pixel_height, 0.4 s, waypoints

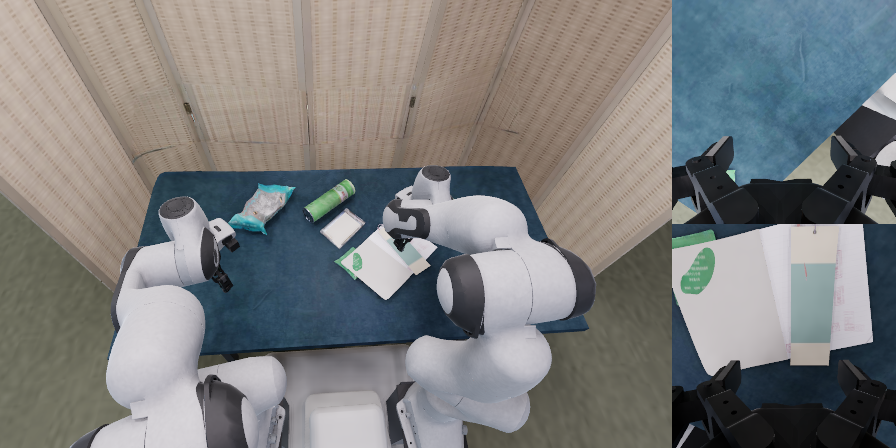R 257 1014 620, 0 100 -1, 83 0 57, 85. L -315 937 450, 0 100 0, 72 0 -69, 85. Camera 1165, 1 83 56, 100 -2 0

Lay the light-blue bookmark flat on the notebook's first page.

R411242150500500500501 L217278228500500500501
